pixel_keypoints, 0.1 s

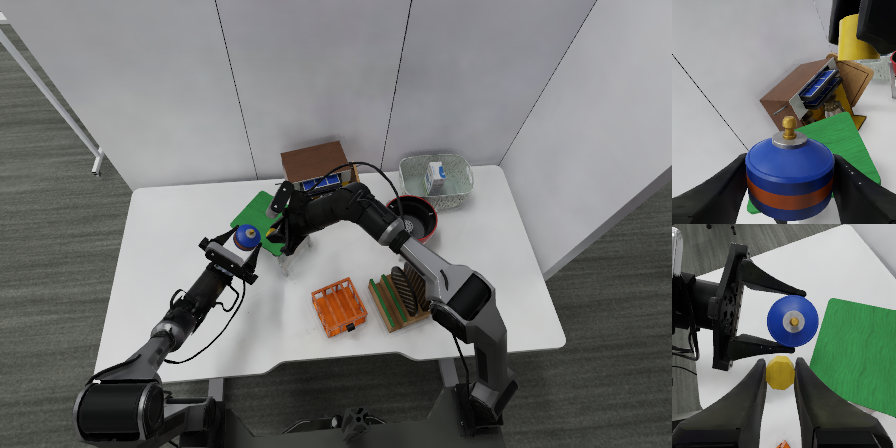R -131 19 854, -74 26 62, 23 -77 60, 19. L -207 35 919, 40 -67 63, 77 62 16, 58. Camera 1035, 0 -51 -86

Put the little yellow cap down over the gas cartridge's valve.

R477491502435522503439505498 L385587494422538493409522501
